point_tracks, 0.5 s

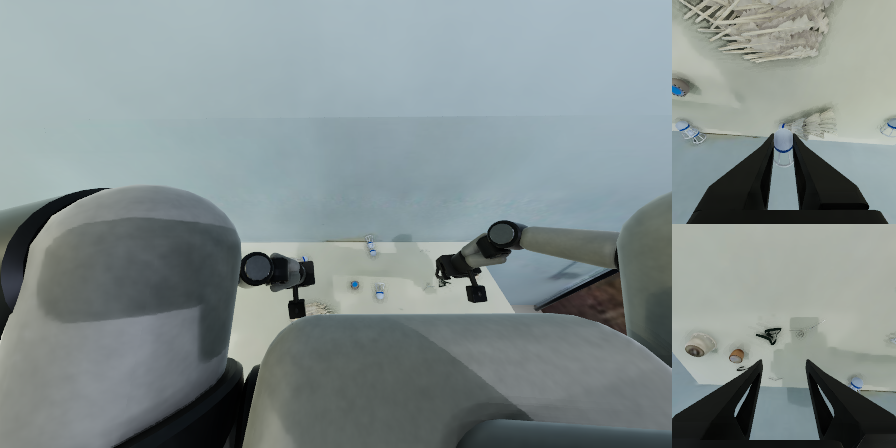R 371 171 636, -3 58 82, -99 7 -8, 53. L -114 171 601, -3 35 94, -99 11 -7, 21. Base. Camera 655, -1 -70 -71
0: (466.8, 259.5, 0.538)
1: (455.8, 273.5, 0.639)
2: (435.4, 275.5, 0.633)
10: (293.6, 273.3, 0.489)
11: (293.8, 278.2, 0.599)
12: (306.9, 276.5, 0.602)
base: (0.000, 0.000, 0.000)

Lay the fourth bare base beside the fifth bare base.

0: (453.4, 259.7, 0.532)
1: (442.9, 271.7, 0.637)
2: (423.7, 276.8, 0.624)
10: (247.3, 259.6, 0.522)
11: (254.1, 267.4, 0.630)
12: (265.5, 264.9, 0.636)
base: (0.000, 0.000, 0.001)
